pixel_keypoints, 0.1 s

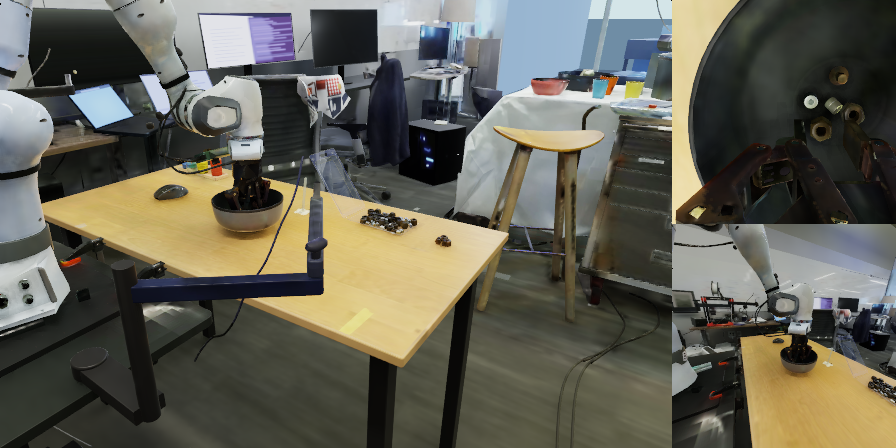R -218 -13 1234, -1 93 37, 57 -29 77, 32. Camera 501, 0 -92 -39

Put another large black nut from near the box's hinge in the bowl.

R411426497408498501420490496
